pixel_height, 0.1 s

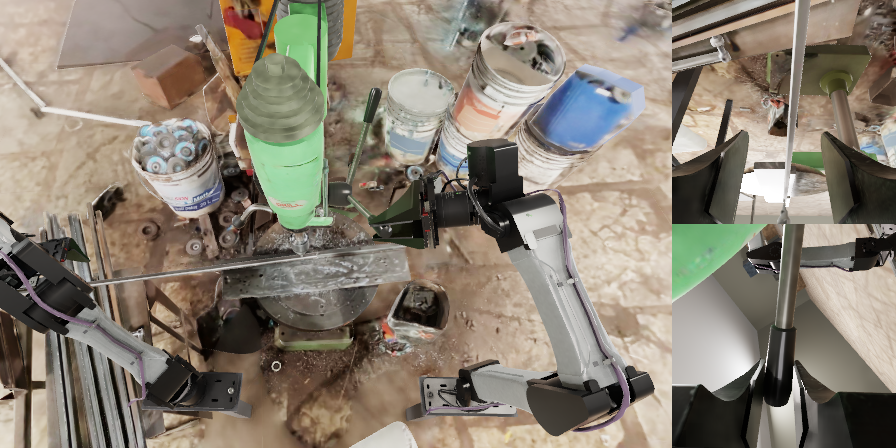R 80 510 297, -95 30 6, 23 84 -49, 23. L -591 832 350, 8 100 1, -14 0 99, 60. Camera 933, 2 86 51, 100 -2 0

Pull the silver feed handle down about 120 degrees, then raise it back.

R380214435482506496492 L079272101500500500501
